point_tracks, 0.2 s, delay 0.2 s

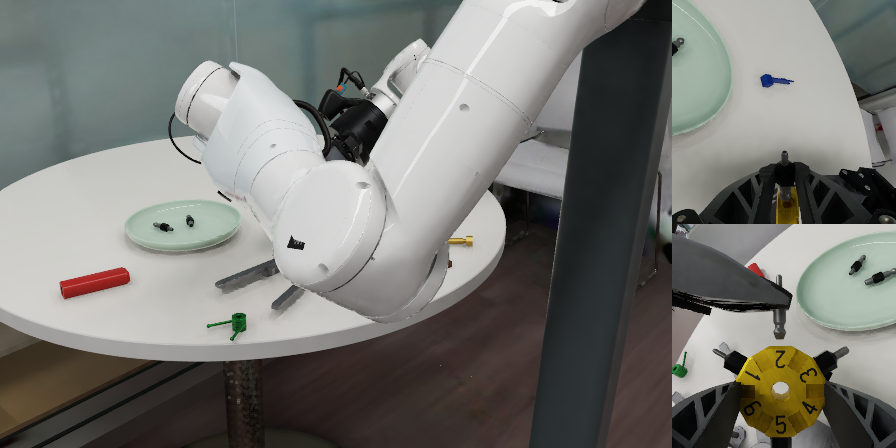R -54 -54 1069, -73 67 -14, -16 4 99, 52. L -100 -80 1050, 6 17 98, 55 -83 11, 12. Camera 465, 0 -92 -39
0: (358.2, 134.5, 1.086)
1: (302.4, 185.5, 1.034)
2: (297.3, 189.8, 1.105)
10: (252.8, 145.8, 0.932)
11: (273.3, 160.0, 1.052)
12: (261.2, 177.9, 1.049)

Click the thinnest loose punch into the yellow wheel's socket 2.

0: (358.3, 134.9, 1.086)
1: (301.0, 187.0, 1.054)
2: (298.8, 188.9, 1.085)
10: (260.6, 150.1, 0.934)
11: (278.1, 167.0, 1.053)
12: (270.5, 178.2, 1.051)
